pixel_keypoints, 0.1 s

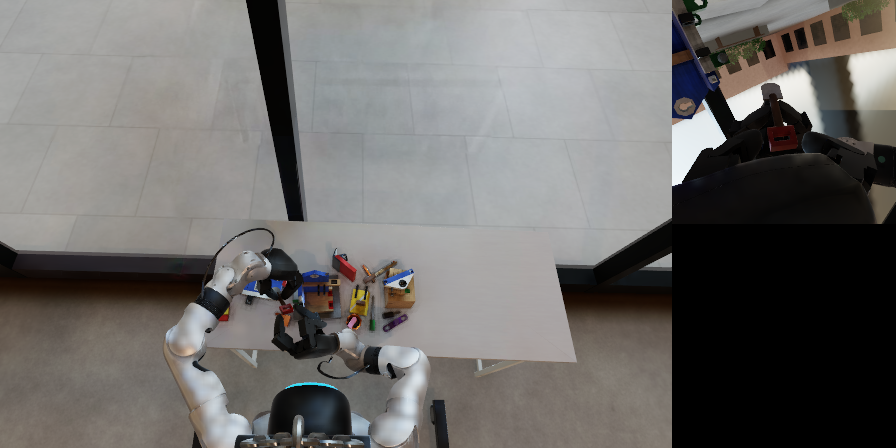R -107 202 907, -56 -77 29, -77 35 -54, 37, tips -21 64 130, -23 107 124, -51 43 53. L -133 168 942, -8 86 51, 87 -19 45, 7, tips 19 75 122, 13 83 121, 47 33 51. Camera 1110, 2 -45 -89

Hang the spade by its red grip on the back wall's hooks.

R481698500463619503440639500t500501500i500500500 L444545500448606498439609502t500500500i500500500
